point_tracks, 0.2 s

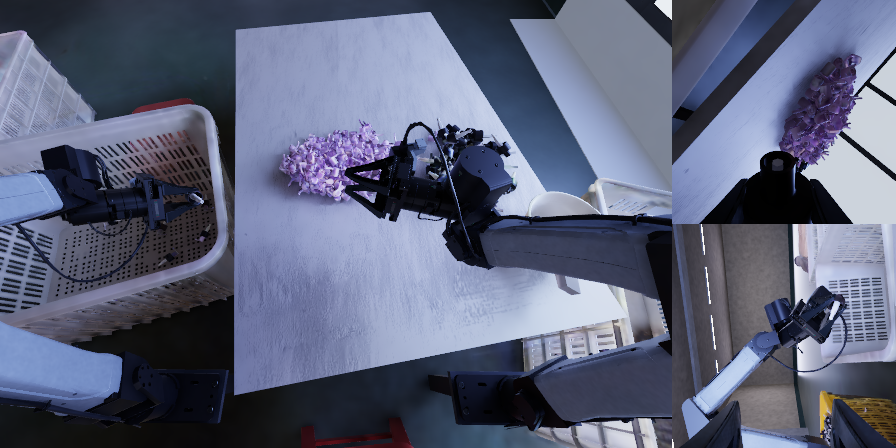R 30 -73 459, -97 -22 13, 1 48 88, 45. L -312 -58 577, 70 -18 69, 9 -94 -33, 29. Camera 572, 0 -46 -89
0: (423.8, 196.4, 0.443)
1: (354.3, 169.0, 0.430)
2: (352.5, 192.8, 0.487)
10: (122.3, 204.1, 0.494)
11: (190.8, 186.0, 0.569)
12: (192.8, 207.9, 0.585)

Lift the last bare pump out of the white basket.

0: (424.3, 192.8, 0.446)
1: (354.4, 169.1, 0.430)
2: (352.6, 193.1, 0.488)
10: (143.7, 194.2, 0.470)
11: (215.3, 179.4, 0.525)
12: (216.7, 188.8, 0.536)
